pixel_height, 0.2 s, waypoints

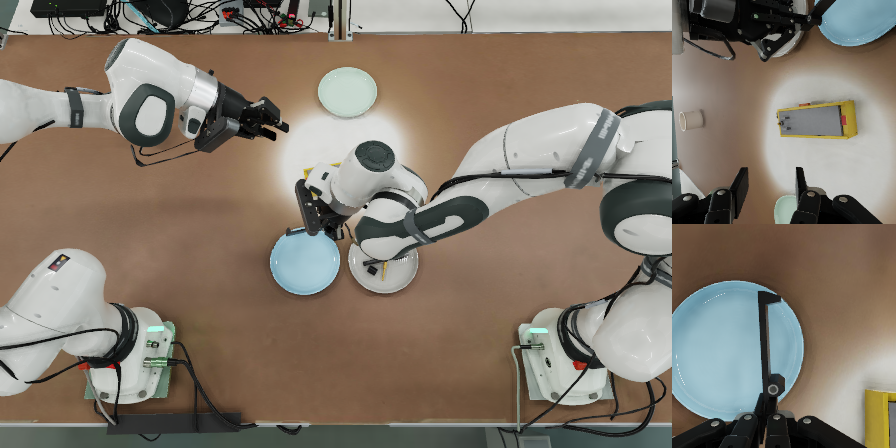R -44 949 353, -32 95 -3, -30 -7 95, 5. L -141 793 530, 70 72 2, -72 70 -1, 44. Camera 1055, -1 94 35, 100 1 0

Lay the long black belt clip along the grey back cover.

R338218130481543519495 L289142260499500498501
